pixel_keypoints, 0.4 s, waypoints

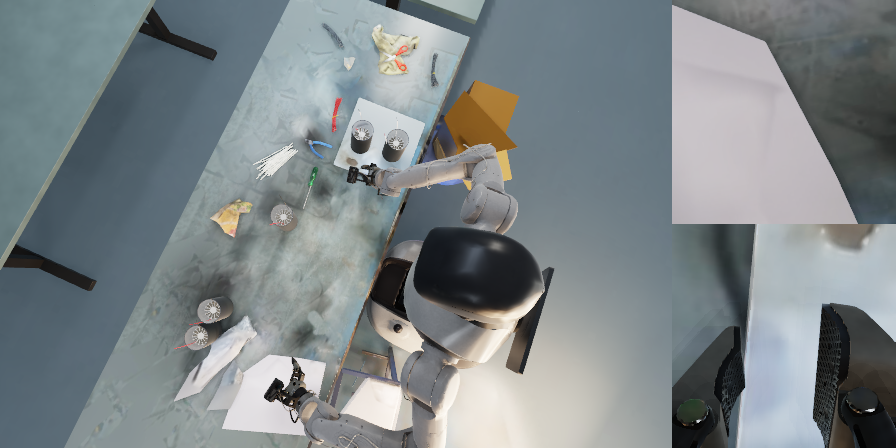R 129 -233 1459, -37 -29 88, 21 -95 -23, 29. L -201 556 1205, -63 -31 71, 55 -83 13, 120. Camera 1424, -1 -16 -99

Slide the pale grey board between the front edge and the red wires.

R543424502529422500532410502 L464755500458695501435749499
